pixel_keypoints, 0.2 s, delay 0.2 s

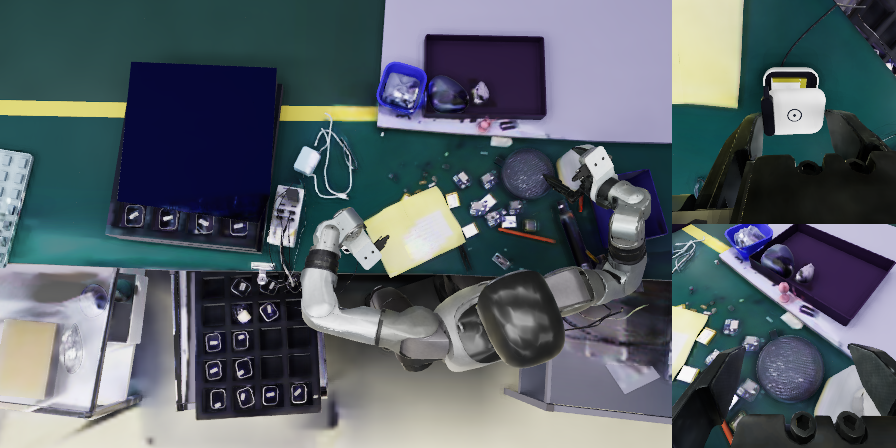R 467 -125 1275, -53 -49 69, 77 -63 13, 81. L 23 28 1372, 0 18 98, -78 61 -12, 46. Camera 1400, 0 -16 -99

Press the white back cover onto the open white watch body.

R772450500 L513504498501529499521506498
